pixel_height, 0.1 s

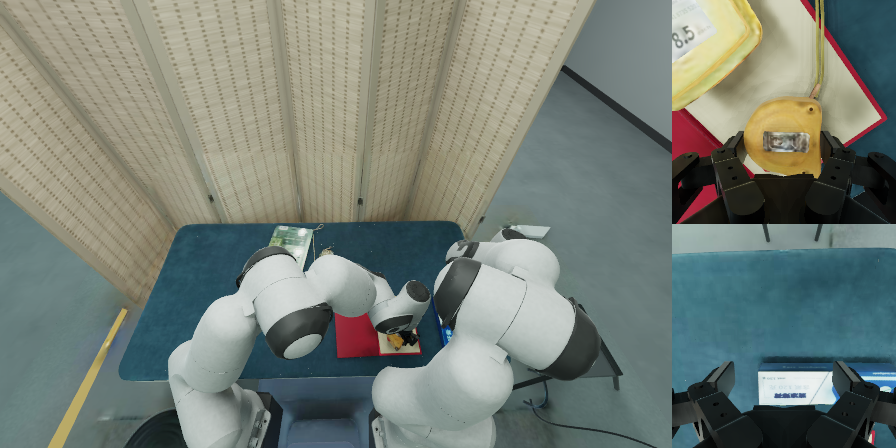R 496 934 485, 2 100 1, 0 1 -100, 85. L 220 1043 367, -3 100 -2, 79 1 -61, 63. Camera 1077, 0 76 65, 100 0 0

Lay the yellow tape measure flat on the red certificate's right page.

R472293146498501503500 L398336031503499496460
